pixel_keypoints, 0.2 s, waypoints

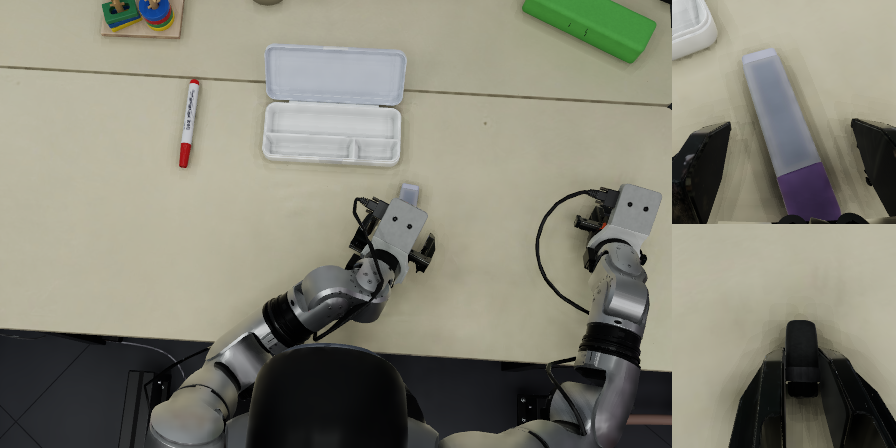R 382 -16 957, 22 -53 82, 95 29 -7, 17. L 96 3 938, 36 -48 80, 88 46 -12, 70. Camera 933, 0 -26 -97

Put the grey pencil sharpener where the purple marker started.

R774558507758483507771489508 L542570520594522519541481517
